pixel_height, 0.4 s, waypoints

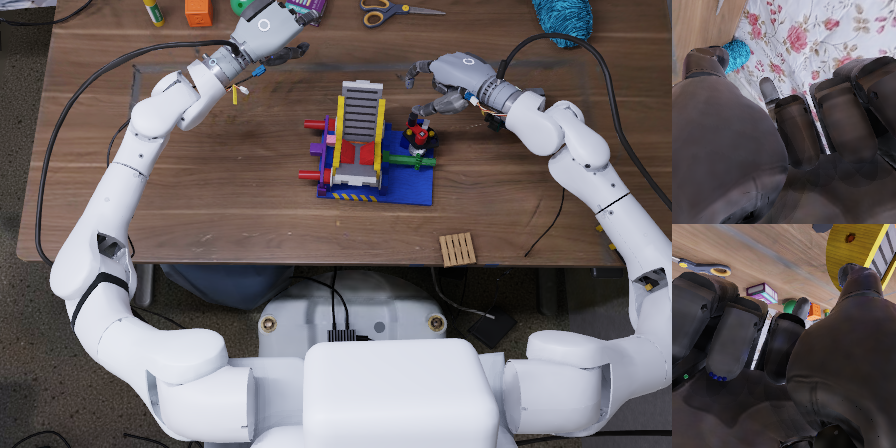R 153 1077 584, -46 89 1, 16 9 -98, 36, tips -59 -145 230, -57 -192 231, -25 -142 130, -7 -151 124, 12 -154 121. L -50 1017 687, 36 74 56, 39 -67 63, 36, tips -55 142 227, -55 188 228, -20 146 129, -1 148 123, 18 153 118. Camera 1279, 0 96 29, 100 0 0

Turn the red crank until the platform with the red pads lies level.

R422107185489508505499t500501500 L309033262500500500502t500500500i500500500
